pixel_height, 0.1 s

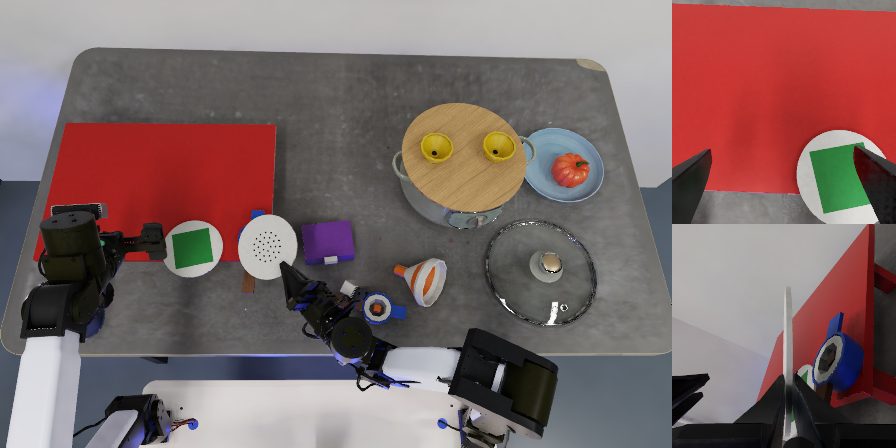R -63 813 254, -61 2 79, 36 90 25, 4. L -325 751 298, -5 71 70, 100 0 8, 87. Camera 993, 3 92 38, 100 -3 0

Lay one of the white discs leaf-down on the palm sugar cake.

R287277175488503518496 L125230242500500500501
